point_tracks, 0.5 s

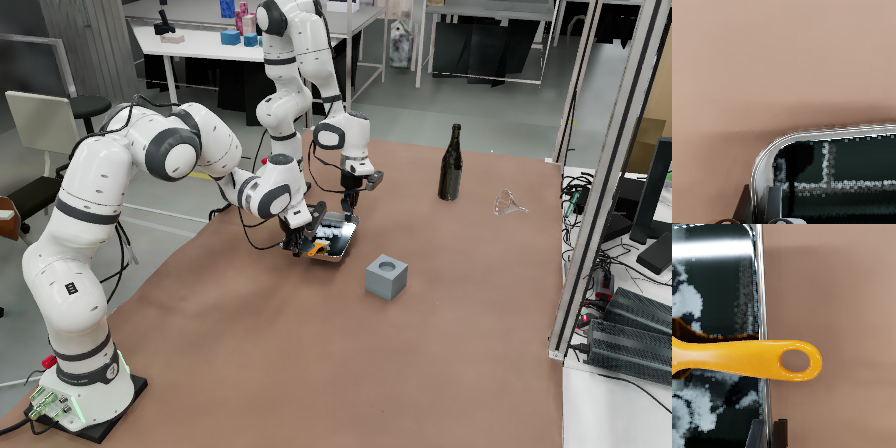R -120 85 1614, 6 73 68, -30 67 -68, 8. L 45 -25 1804, -6 91 40, -34 36 -87, 10. Camera 1018, 0 -84 -54
0: (292.3, 223.2, 1.533)
1: (298.6, 248.6, 1.624)
2: (295.4, 255.0, 1.605)
10: (351.5, 183.7, 1.755)
11: (347.7, 218.3, 1.791)
12: (350.4, 215.3, 1.817)

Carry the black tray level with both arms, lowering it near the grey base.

0: (291.3, 236.0, 1.557)
1: (296.6, 261.7, 1.645)
2: (294.2, 266.3, 1.631)
10: (353.2, 194.2, 1.767)
11: (349.8, 228.0, 1.806)
12: (351.7, 225.8, 1.823)
